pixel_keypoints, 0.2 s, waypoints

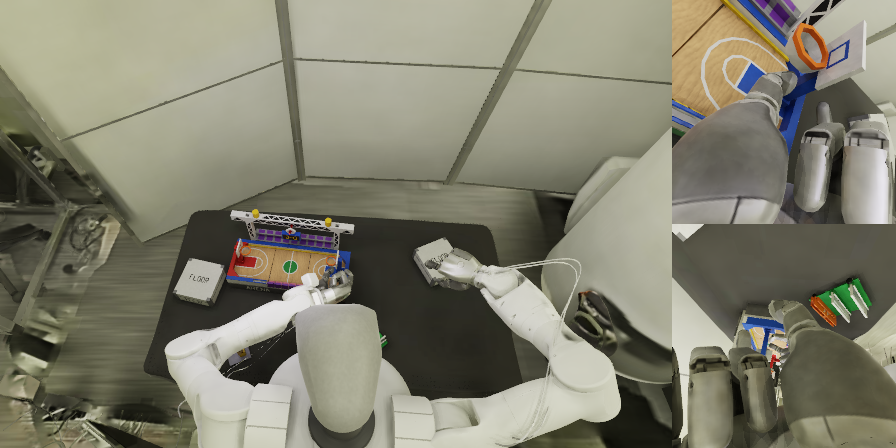R 304 150 1218, -25 20 95, 53 85 -4, 34, tips -51 -69 198, -47 -110 198, -28 -73 99, -8 -77 94, 10 -84 84. L 11 153 1324, 14 -72 68, 99 14 -6, 33, tips -52 71 195, -49 113 193, -28 77 99, -7 79 94, 11 85 83. Camera 1320, 2 -54 -84

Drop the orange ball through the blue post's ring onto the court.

R620567500593560500605586500t500500500i500500500r500500500 L497629474512583476493579476t500500500i500500500m500500500r500500500
